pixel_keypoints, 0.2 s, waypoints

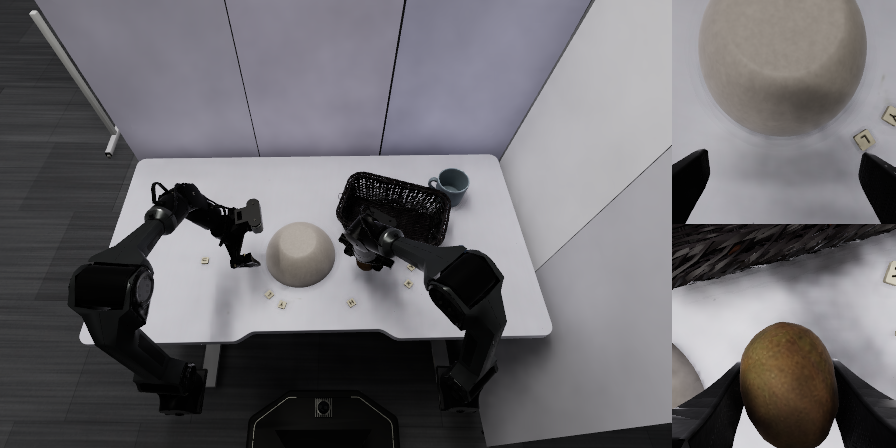R 82 88 976, 13 33 93, 85 45 -28, 52. L -210 54 954, 40 41 82, 20 83 -51, 100. Camera 946, 0 -53 -85

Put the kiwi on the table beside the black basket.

R527544536520553530539570534 L387503500
